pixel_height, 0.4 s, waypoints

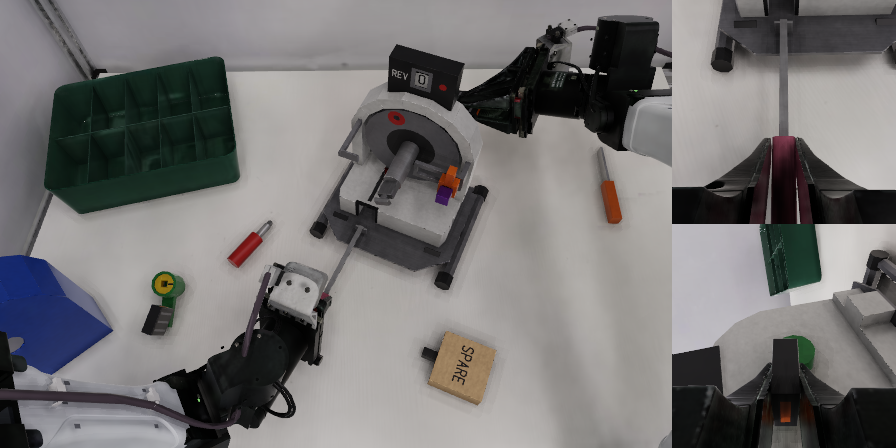R 149 523 487, -86 26 43, 23 97 -11, 16. L -55 629 249, 43 28 86, 90 0 -44, 16. Camera 703, -5 86 50, 100 5 0

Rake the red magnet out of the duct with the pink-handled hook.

R464104180500500500488 L323289080502500499484
